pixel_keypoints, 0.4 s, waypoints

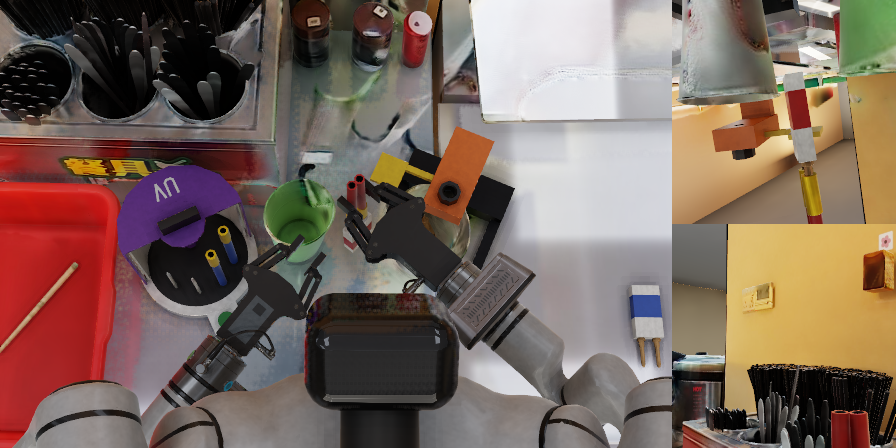R 24 -30 997, -73 -64 25, 69 -69 22, 25. L -34 35 1025, 63 -76 14, -77 -63 6, 25. Camera 1220, 0 -33 -95

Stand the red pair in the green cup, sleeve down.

R581522472484446479508406479 L377739532407590540442620552
